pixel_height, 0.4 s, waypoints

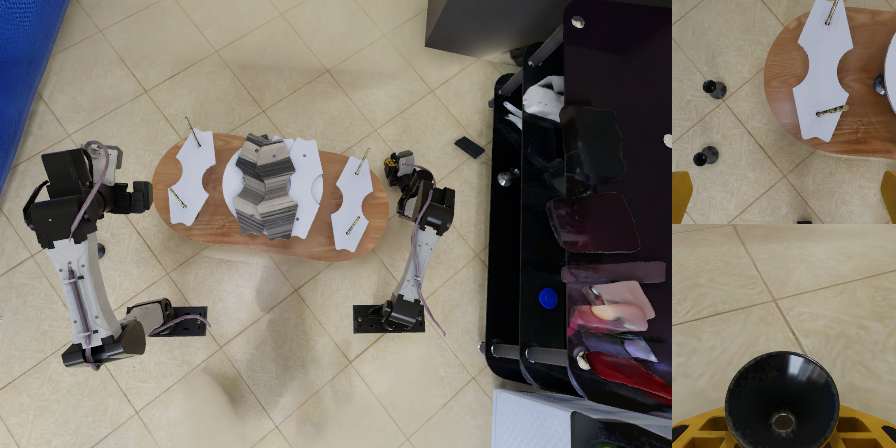R 370 1337 565, -28 36 89, 95 1 30, 24. L -357 900 285, 1 87 49, 100 0 -2, 94. Camera 1370, 12 96 24, 99 -12 0

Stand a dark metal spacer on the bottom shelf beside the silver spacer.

R400158080501519502476 L119189471
